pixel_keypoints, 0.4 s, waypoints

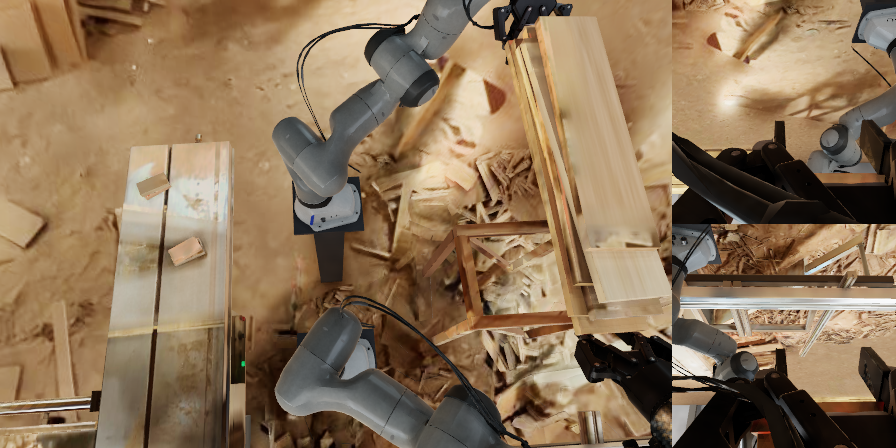R 369 -321 844, 5 89 45, 100 -6 3, 56. L 405 162 663, -5 -38 92, -100 5 -3, 56. Camera 1355, 0 -35 -94

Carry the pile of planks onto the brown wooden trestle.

R715173531685274526725271526 L832722555753645545800640544
